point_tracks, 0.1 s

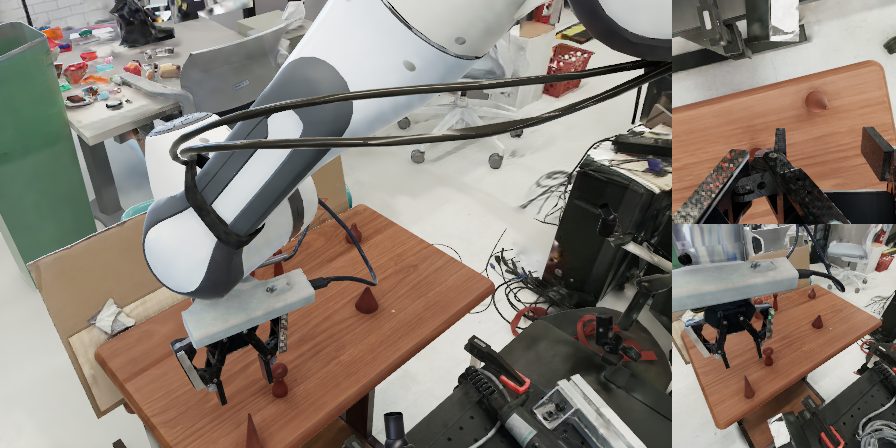R -115 204 743, 12 89 44, -87 31 -39, 59. Camera 713, 0 -80 -60
0: (225.2, 306.9, 0.690)
1: (272.9, 372.5, 0.758)
2: (215.1, 398.8, 0.727)

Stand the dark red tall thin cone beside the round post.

0: (230.1, 316.1, 0.677)
1: (276.1, 380.8, 0.748)
2: (218.5, 408.7, 0.715)
